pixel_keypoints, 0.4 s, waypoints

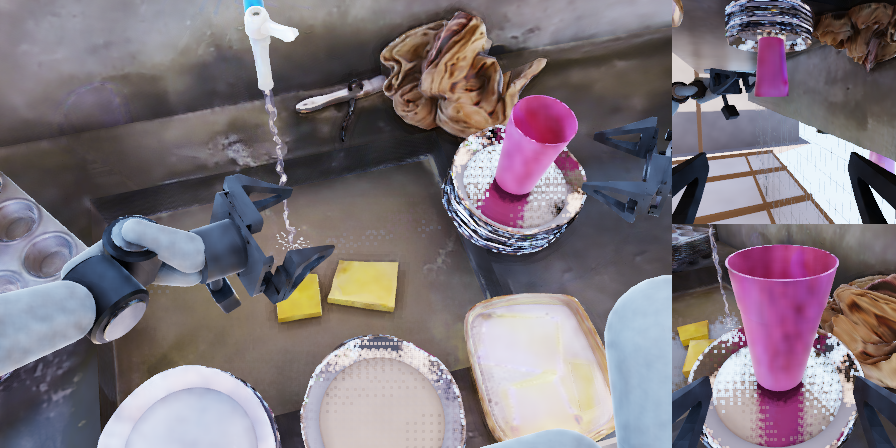R 363 -86 817, -90 -22 37, 38 -80 46, 90. L -37 -2 674, 79 -27 56, -55 -72 42, 89. Camera 906, 0 -50 -86

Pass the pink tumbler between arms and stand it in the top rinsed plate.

R852433501751456499765365502 L373544500443447501494553498
